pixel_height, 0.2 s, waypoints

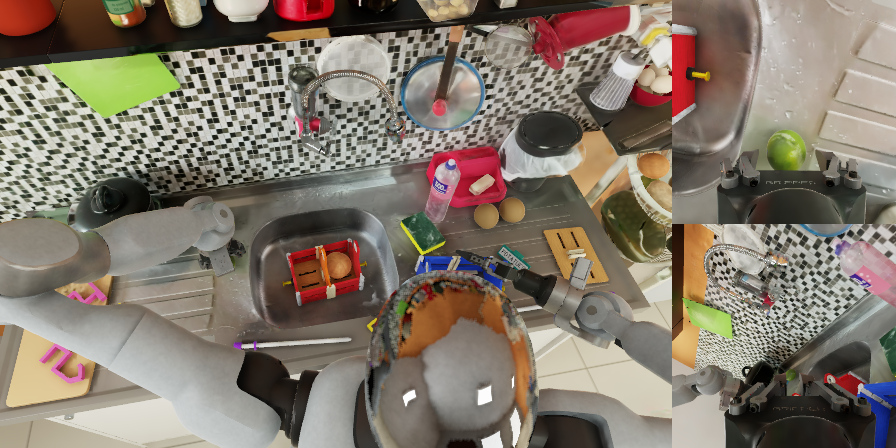R 275 819 460, -83 11 54, 37 84 39, 16. L -293 998 532, -11 97 23, -91 -1 -42, 70. Camera 1127, 0 84 55, 100 0 0

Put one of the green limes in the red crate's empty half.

R461253309500500500501 L226263126500500500463
